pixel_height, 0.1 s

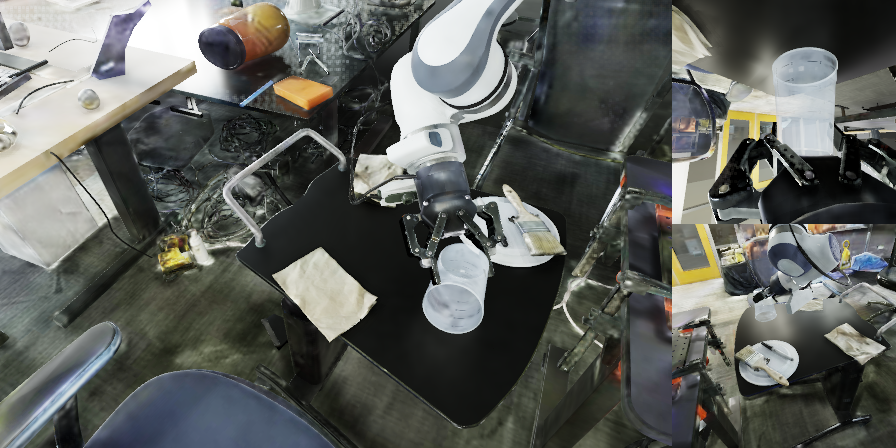R 171 459 370, 15 54 -83, 99 -3 16, 73. Camera 566, -1 69 72, 100 2 0

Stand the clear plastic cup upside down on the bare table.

R459276111497501503460
